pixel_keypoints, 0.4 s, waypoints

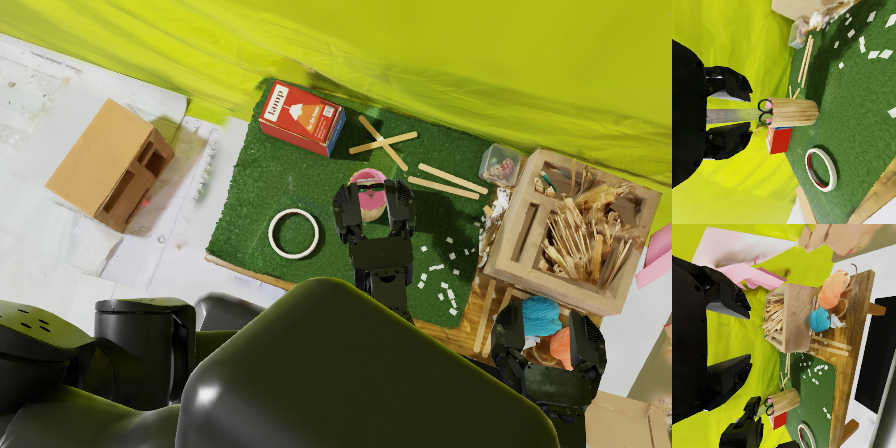R 283 114 1000, 14 -71 69, -99 -17 3, 67. L 51 -53 1072, -9 -79 61, -99 10 -1, 39. Camera 1212, 0 -14 -99

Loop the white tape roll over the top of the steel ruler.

R713739500741634500674616500 L546593474514494480558483475
